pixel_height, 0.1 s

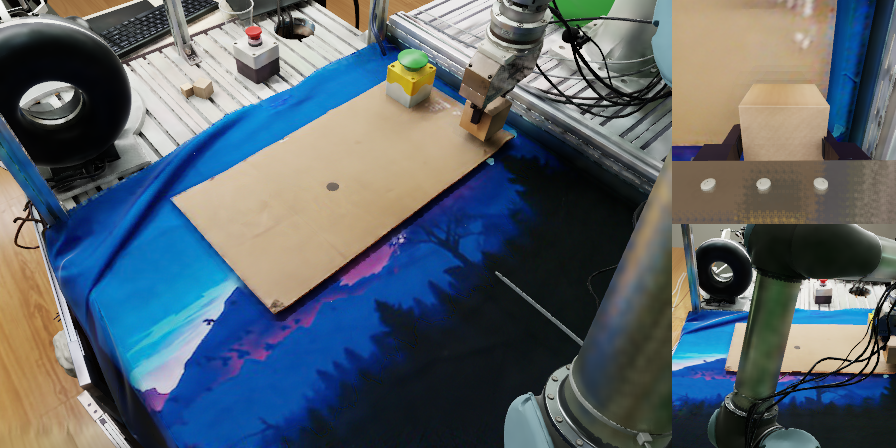R 292 558 694, 0 100 -1, 75 0 66, 59. Camera 629, 2 79 61, 100 -2 0

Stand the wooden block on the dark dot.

R492100093500500500459
